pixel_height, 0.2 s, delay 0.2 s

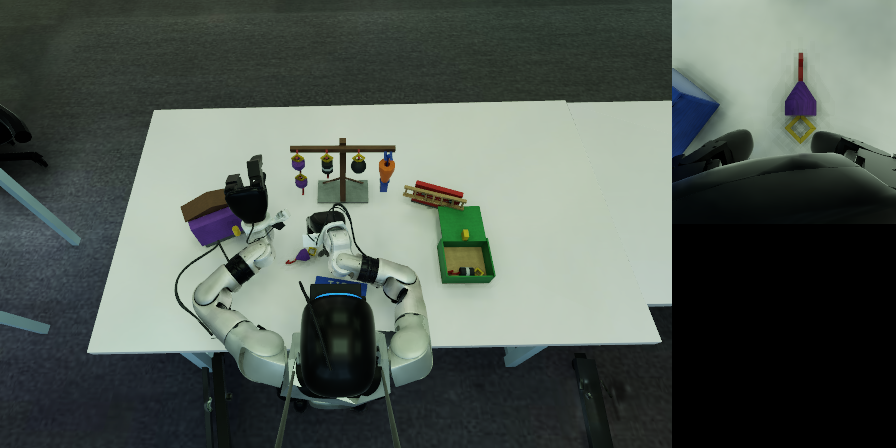R -65 929 442, -35 90 -26, -46 7 88, 43, tips -30 60 130, -31 111 124, -56 44 53. L -181 714 536, 18 8 98, 7 -99 7, 47, tips 27 55 123, 31 114 125, 53 41 49. Camera 995, -2 88 48, 100 2 0

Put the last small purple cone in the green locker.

R312246055505500502506t500500500i500499500 L261167281500500500498t500500500i500500500
